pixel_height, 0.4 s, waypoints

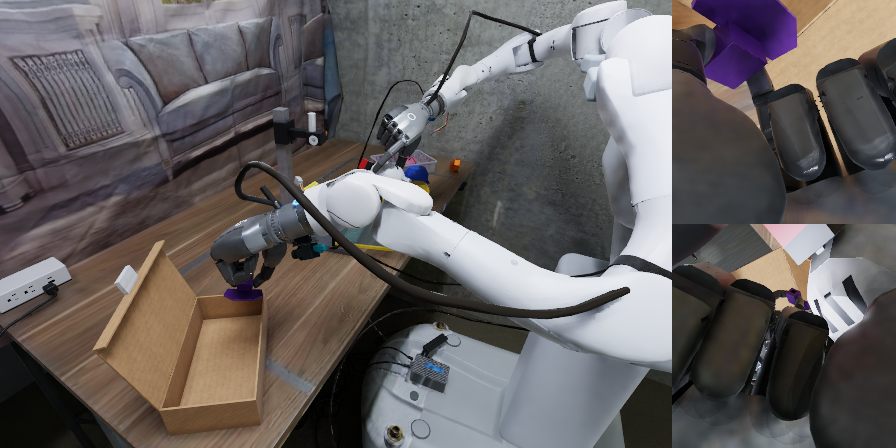R 113 314 784, -57 82 -8, 59 48 65, 69, tips -52 -122 237, -51 -209 237, -13 -141 136, 7 -140 130, 21 -146 122. L -164 412 484, -13 99 -9, -98 -14 -12, 23, tips -58 154 218, -59 187 219, -25 149 130, -6 151 126, 10 156 118. Camera 546, 0 51 86, 100 0 0

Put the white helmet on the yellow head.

R388168223508484495457t500501500i500500500 L230300095498500488494i500500500
